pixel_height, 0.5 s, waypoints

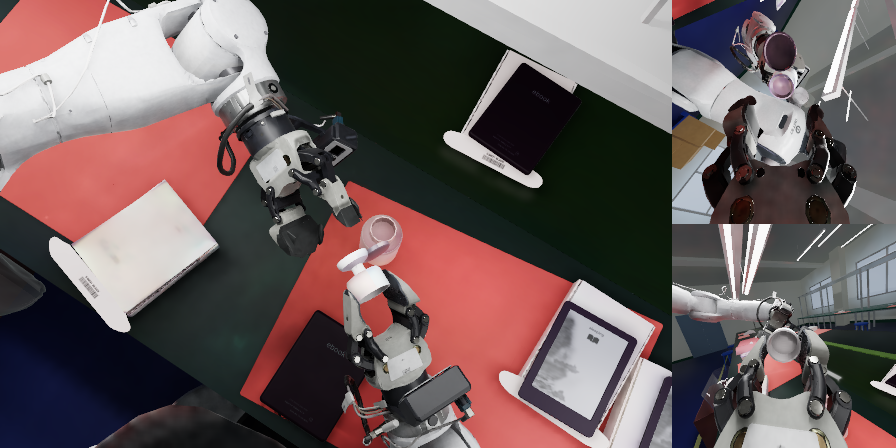R 37 728 123, -34 -51 79, 85 20 49, 46. L -9 713 180, 51 17 -84, 64 -73 24, 64. Camera 1017, 0 97 26, 100 0 0

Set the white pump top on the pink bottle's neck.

R362286298514500510454 L331239302492501501499
